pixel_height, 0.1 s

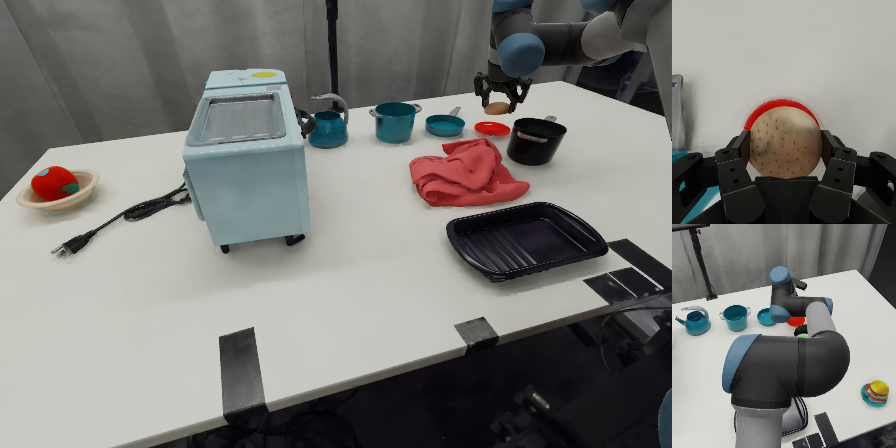R 441 335 917, 27 90 34, 78 -1 -62, 58. Camera 416, -2 63 78, 100 4 0

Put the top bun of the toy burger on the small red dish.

R496118042500500500460
